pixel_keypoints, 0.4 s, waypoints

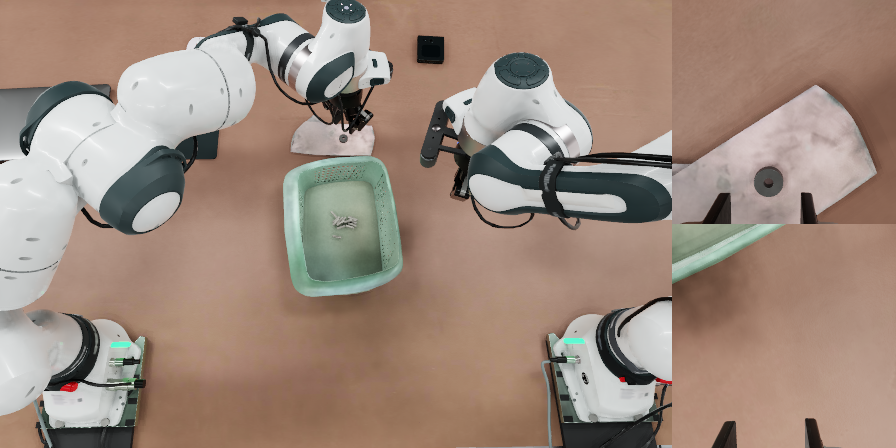R 249 -80 949, 0 35 94, 32 -89 33, 42. L 22 -237 1116, 2 35 94, 78 58 -23, 42. Camera 1035, -1 -35 -94

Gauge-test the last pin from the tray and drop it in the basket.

R638398500618463499625420501 L498282405513352411482320417
